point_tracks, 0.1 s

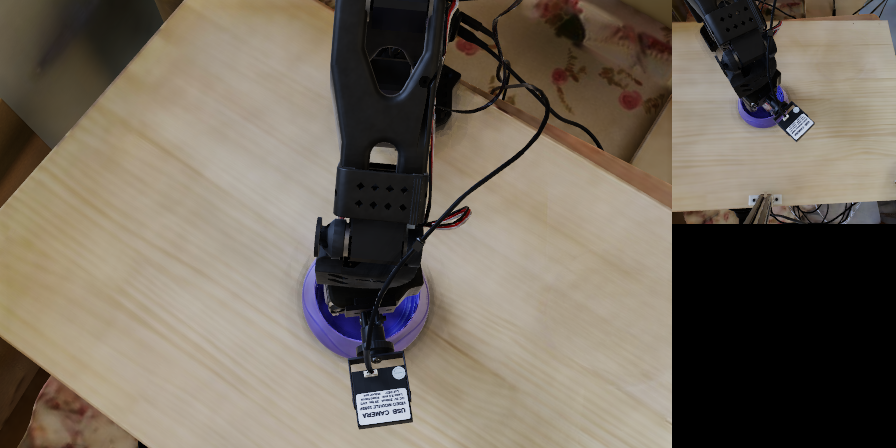R 17 56 576, 0 29 96, 99 -11 4, 25. Camera 593, 0 -28 -96
0: (363.4, 257.6, 0.461)
1: (329.7, 298.5, 0.575)
2: (385.8, 292.0, 0.577)

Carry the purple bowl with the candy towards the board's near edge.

0: (367.5, 254.0, 0.440)
1: (331.3, 292.6, 0.555)
2: (391.2, 285.6, 0.556)
